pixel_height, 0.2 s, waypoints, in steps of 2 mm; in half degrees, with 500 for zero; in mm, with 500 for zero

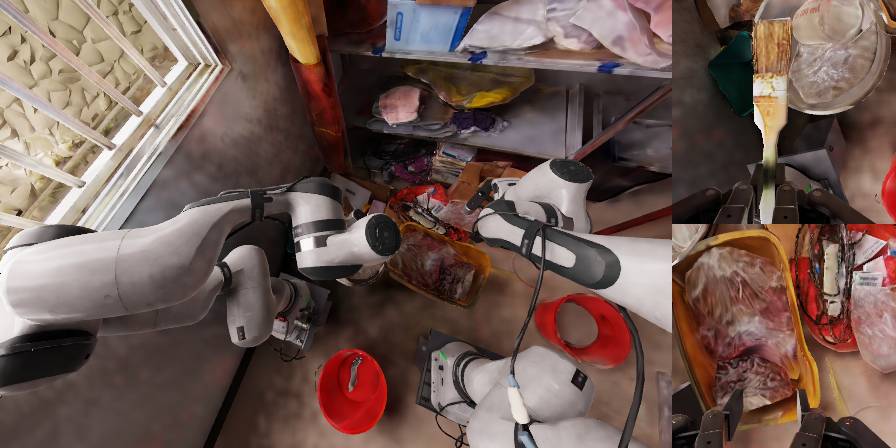R 352 768 237, -8 100 -2, 71 7 70, 49. L -113 657 150, -38 92 12, 66 36 -66, 15. Camera 1346, -16 92 36, 99 17 0

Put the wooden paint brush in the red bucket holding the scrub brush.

R478233289500500500501 L331267323510507499485
